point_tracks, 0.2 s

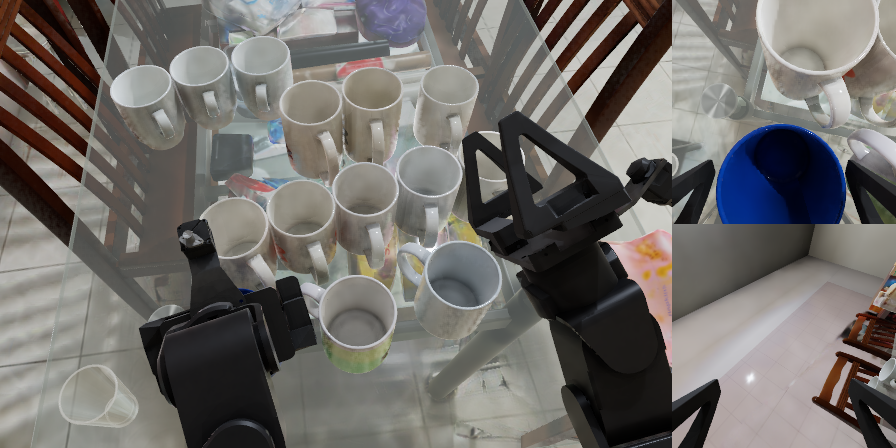R 120 -64 370, -51 -86 -4, 3 -6 100, 100. L -105 104 505, -15 5 99, 94 -30 15, 99. Camera 578, -2 -52 -85
0: (570.4, 275.9, 0.374)
1: (521.4, 129.9, 0.310)
2: (473.4, 148.0, 0.430)
10: (225.8, 347.2, 0.387)
11: (289.8, 305.8, 0.515)
12: (177.9, 343.7, 0.496)

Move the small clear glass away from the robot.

0: (570.3, 275.8, 0.374)
1: (521.3, 129.8, 0.310)
2: (473.3, 147.9, 0.429)
10: (221.9, 356.3, 0.350)
11: (287.0, 290.9, 0.476)
12: (164.4, 330.3, 0.458)
